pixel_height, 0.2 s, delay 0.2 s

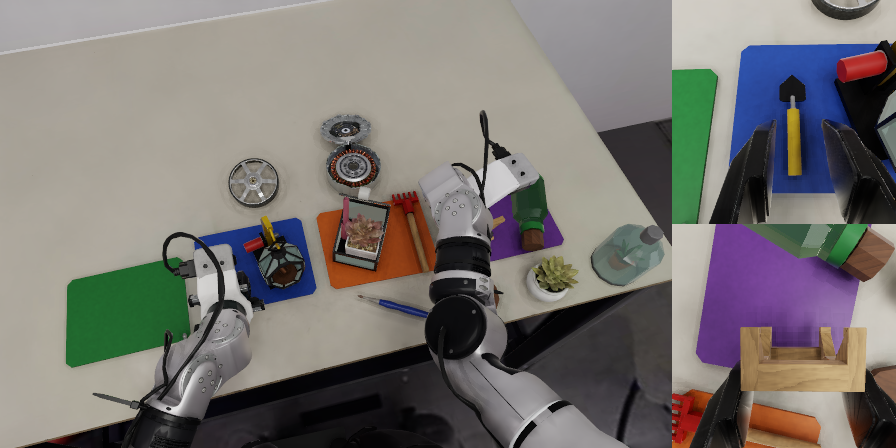R 216 654 364, 46 86 20, 41 0 -91, 54. L -159 666 275, -17 64 75, 98 0 22, 29. Camera 712, 0 88 48, 100 0 0

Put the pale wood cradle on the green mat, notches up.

R476222059500500500458 L229278046500500500501
